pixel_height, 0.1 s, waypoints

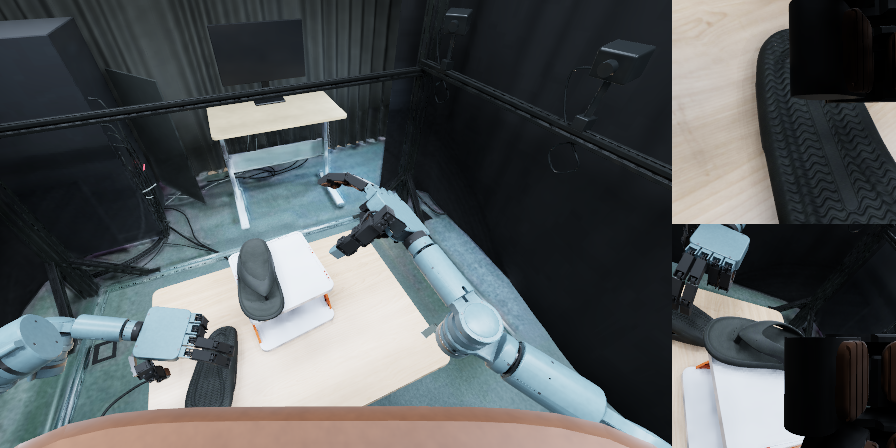R 2 387 403, -74 66 -14, 14 -5 -99, 137, tips -79 -44 123, -121 -198 98, -96 -210 93, -14 -82 61, 5 -92 53. L -362 729 290, -21 97 8, 91 17 39, 124, tips -78 53 119, -108 192 103, -83 205 98, -12 82 60, 8 92 53. Base. Camera 857, 0 68 73, 100 1 0

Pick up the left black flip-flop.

R338228471500500500501t501501500i500501501m500501501r500500500l500500500 L192361121499499499503t500501500i500500500m500500500r500500501l500500500 B500500500
